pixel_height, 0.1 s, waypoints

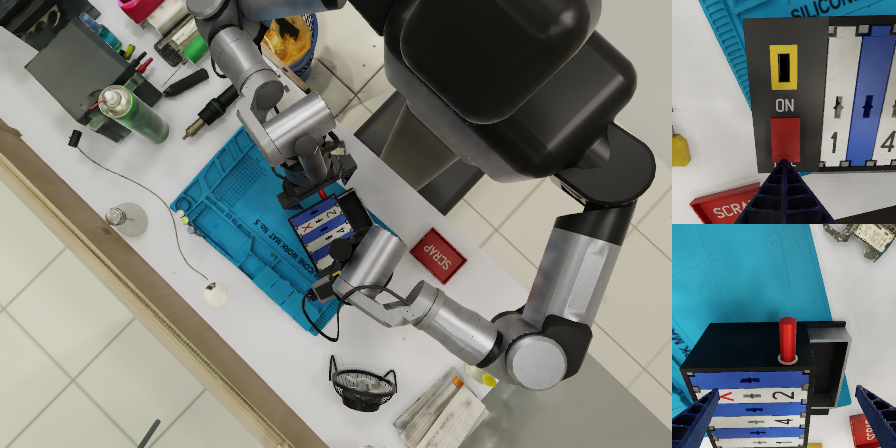R -28 925 136, 9 98 -15, 86 0 50, 103. L 60 939 -13, -1 100 0, -49 0 87, 0. Camera 1051, 0 100 8, 100 0 0

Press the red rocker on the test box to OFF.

R322194126500500500500 L363262100501500499500
